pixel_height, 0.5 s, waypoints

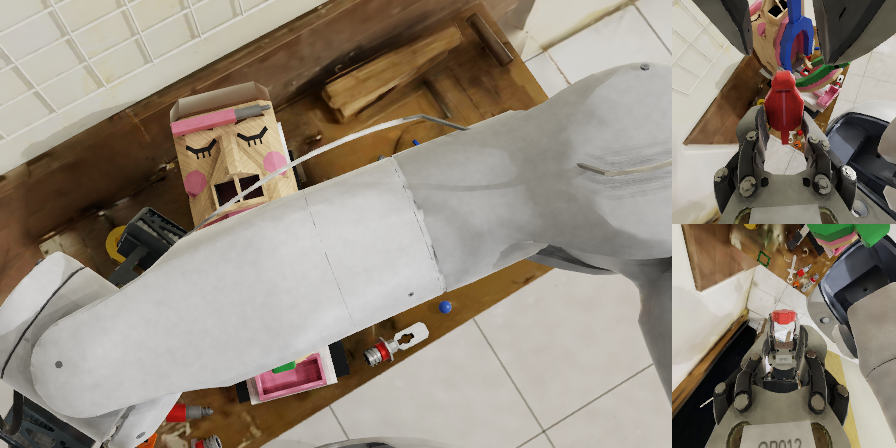R -184 743 67, -18 98 4, 84 18 -52, 35. L -210 826 54, 40 46 79, 84 17 -52, 45. Camera 1114, 0 97 26, 100 0 0

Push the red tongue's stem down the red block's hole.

R116382331501500499501 L104401289500500500484
